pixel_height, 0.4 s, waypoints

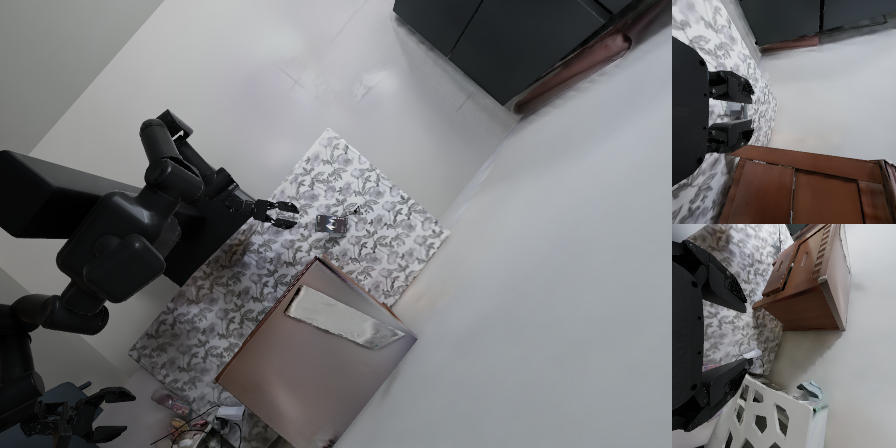R -632 1155 -532, 78 59 -21, -26 -1 -97, 82. L -156 1385 102, 96 21 -19, -20 1 -98, 30. Camera 1589, 0 100 6, 100 0 0

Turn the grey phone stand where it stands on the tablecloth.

L301229052499455498500
